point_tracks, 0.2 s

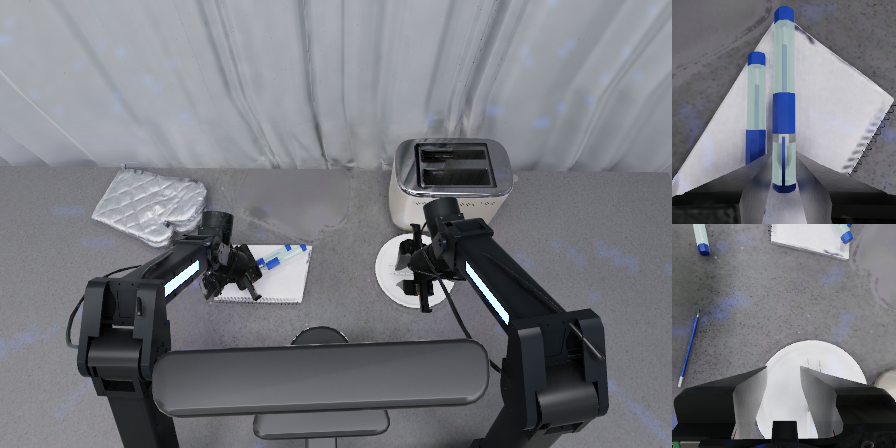R 131 108 840, -36 36 86, -2 -93 37, 31. L -183 108 947, 31 25 92, 51 77 -38, 18. Camera 929, -2 -47 -89
0: (432.5, 260.1, 0.737)
1: (400.6, 288.6, 0.831)
2: (398.5, 264.4, 0.850)
10: (229.2, 261.8, 0.836)
11: (261.0, 277.0, 0.939)
12: (253.8, 263.7, 0.954)

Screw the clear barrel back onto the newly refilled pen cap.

0: (432.4, 260.0, 0.737)
1: (400.6, 288.8, 0.831)
2: (398.4, 264.3, 0.850)
10: (230.1, 263.9, 0.845)
11: (260.1, 276.6, 0.950)
12: (256.3, 269.8, 0.958)
